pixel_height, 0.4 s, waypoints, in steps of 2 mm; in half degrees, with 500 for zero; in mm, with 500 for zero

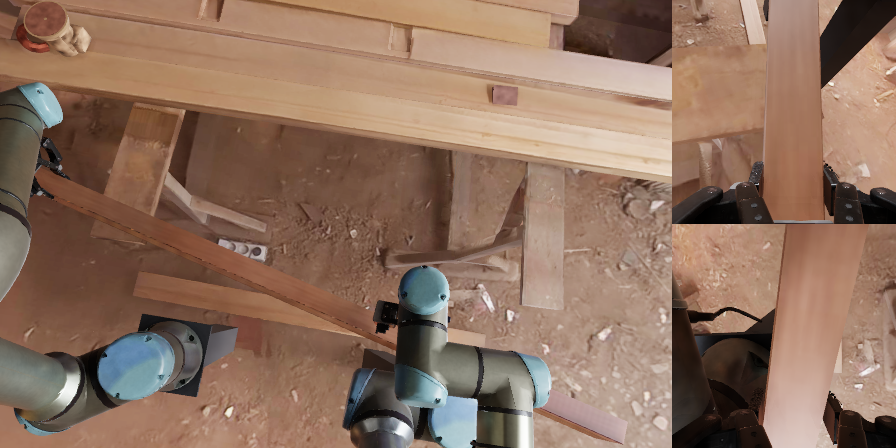R 252 957 -67, 22 92 -31, 29 24 93, 49. L -561 1039 281, 27 91 -33, -40 -21 -89, 48. Camera 1863, 8 98 19, 100 -8 0

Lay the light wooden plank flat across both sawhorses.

R421344453500500500457 L056186411500500500467
